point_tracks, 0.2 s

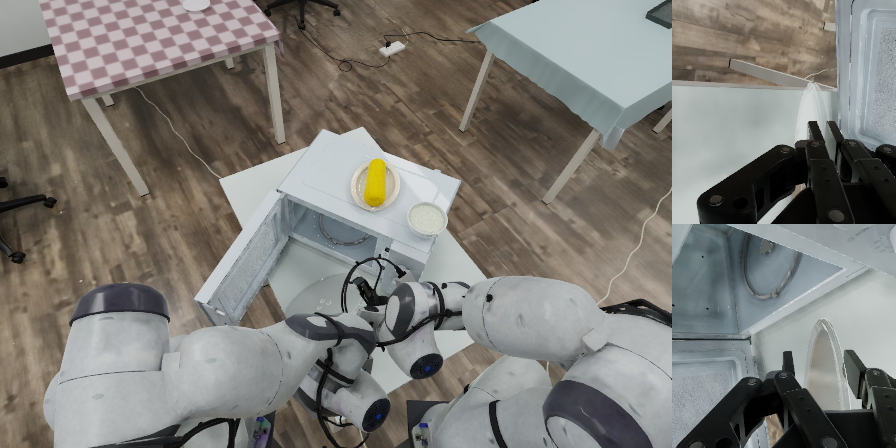R 67 168 1069, -31 -31 90, 47 77 42, 43. L -83 285 1024, -46 -17 87, -47 -79 -40, 9. Camera 1129, 2 -56 -83
0: (379.7, 310.0, 0.960)
1: (356.0, 278.9, 1.055)
2: (366.5, 295.8, 1.082)
10: (323.7, 357.9, 0.919)
11: (300.5, 332.4, 1.018)
12: (306.3, 340.1, 1.030)

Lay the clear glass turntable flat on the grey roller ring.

0: (376.4, 311.0, 0.967)
1: (354.0, 280.4, 1.064)
2: (364.7, 297.5, 1.089)
10: (323.5, 357.9, 0.920)
11: (301.3, 333.8, 1.021)
12: (305.3, 339.2, 1.029)
